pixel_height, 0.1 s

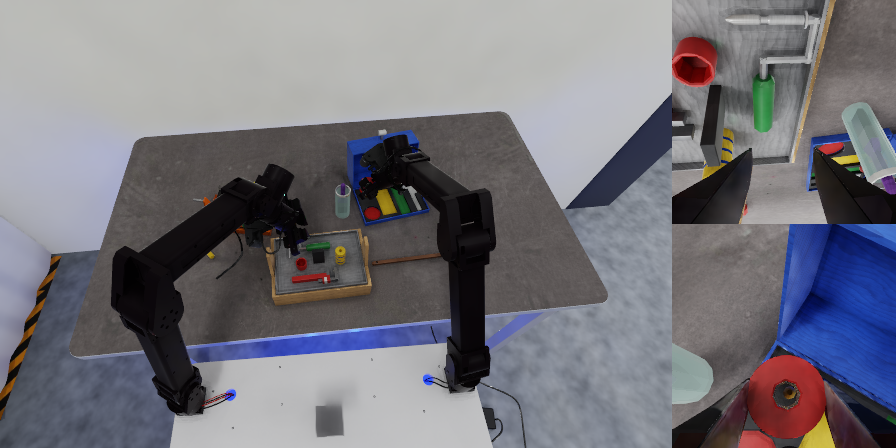R 92 805 672, -42 80 43, 71 0 70, 46. L -79 740 469, 43 88 21, -22 -12 97, 39. Camera 881, 0 83 55, 100 1 0

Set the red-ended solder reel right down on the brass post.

R369184075501501499454 L304234126491504511496
